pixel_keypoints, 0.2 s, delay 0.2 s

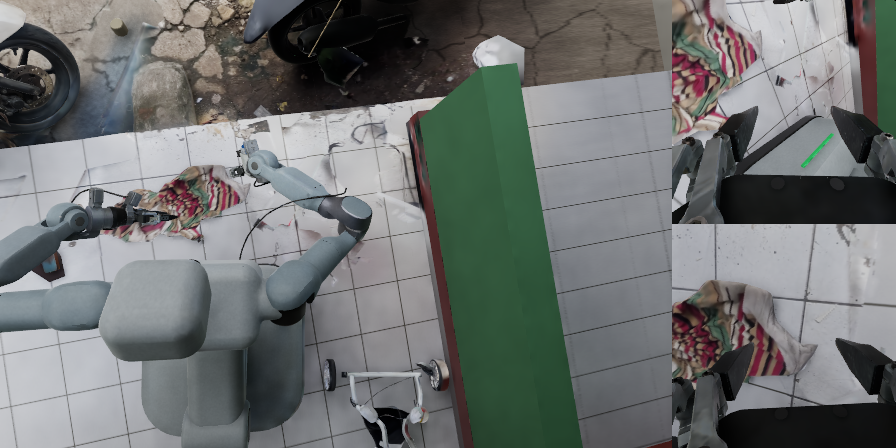R -369 -208 1520, -44 -4 90, 86 -29 42, 81. L -564 -29 1307, 64 -6 76, 76 17 -63, 71. Camera 1683, 14 -4 -99

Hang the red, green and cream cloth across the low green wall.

R409411516390423516411414514 L284491483330487470319485483
